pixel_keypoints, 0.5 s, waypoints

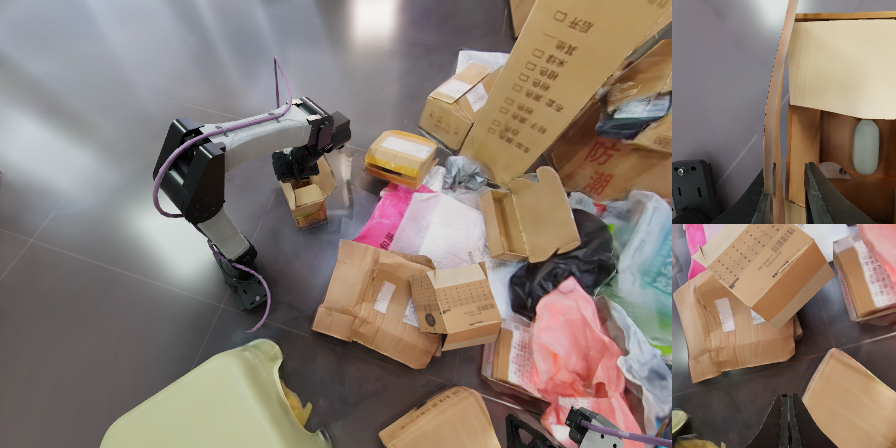R 253 285 438, 4 -21 98, 79 61 10, 0. L -128 -122 791, -43 20 88, 87 -19 46, 14. Camera 810, 0 -43 -90

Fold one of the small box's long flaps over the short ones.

R738900500672794500683805500 L475391494472412505452418499
